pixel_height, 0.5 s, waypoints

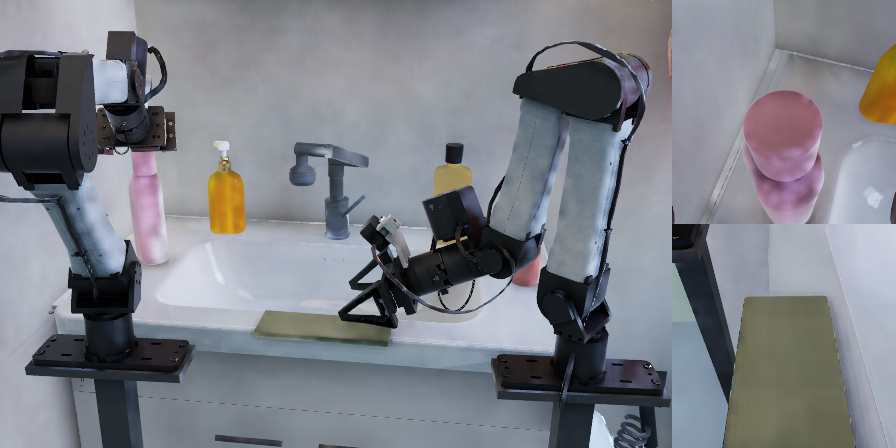R 25 471 968, -91 40 14, 16 0 99, 98. L -331 306 1202, -14 58 81, 99 0 17, 86. Camera 659, 0 35 94, 100 0 0

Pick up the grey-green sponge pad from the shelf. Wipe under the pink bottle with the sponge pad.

R350308171500501499500 L139151342500500500499
